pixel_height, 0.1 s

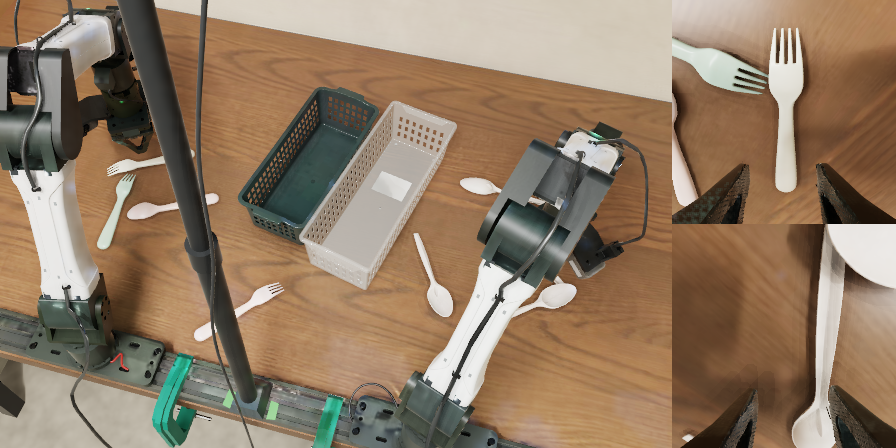R 348 950 570, 1 100 3, -83 2 -56, 41. L -343 903 757, 0 100 0, -27 0 96, 41. Camera 977, 0 84 54, 100 0 0

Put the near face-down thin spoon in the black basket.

R536254011496499502499 L139139074500500500499
